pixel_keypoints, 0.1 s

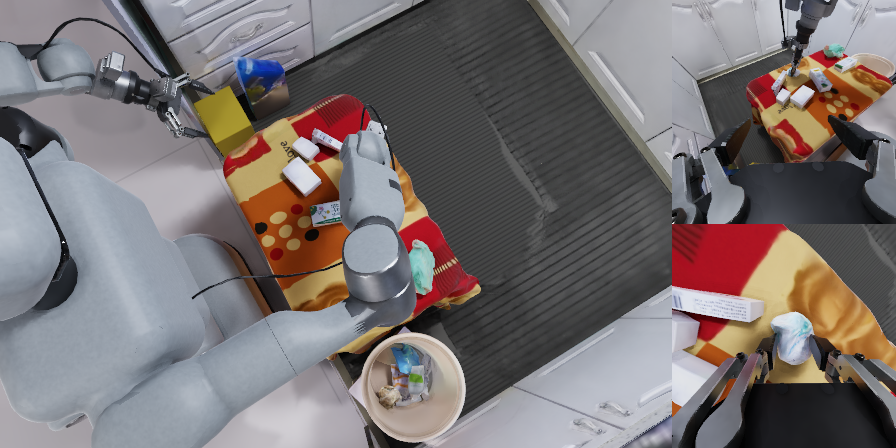R 74 -140 1216, 6 4 100, 95 31 -7, 43. L -284 -249 1046, 78 18 60, -6 98 -21, 100. Camera 1700, 0 -21 -98

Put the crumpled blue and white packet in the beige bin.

R527409493517416494537426494 L325312500
